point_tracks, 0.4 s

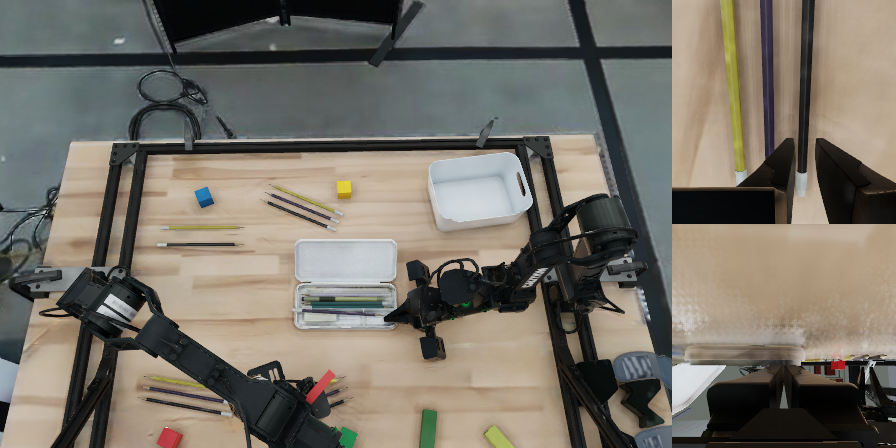R 107 186 1033, -86 30 41, 11 90 -42, 0. L -97 356 942, -1 41 91, 35 86 -38, 11. Camera 1035, -1 -42 -91
0: (448.8, 304.4, 0.983)
1: (389.7, 313.9, 1.037)
2: (391.3, 323.9, 1.028)
10: (275.6, 418.3, 0.833)
11: (284.4, 432.1, 0.936)
12: (279.0, 414.6, 0.948)

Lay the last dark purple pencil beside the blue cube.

0: (449.2, 304.7, 0.984)
1: (391.0, 314.4, 1.040)
2: (392.5, 324.3, 1.032)
10: (286.7, 407.7, 0.838)
11: (293.8, 422.6, 0.941)
12: (289.1, 405.3, 0.953)
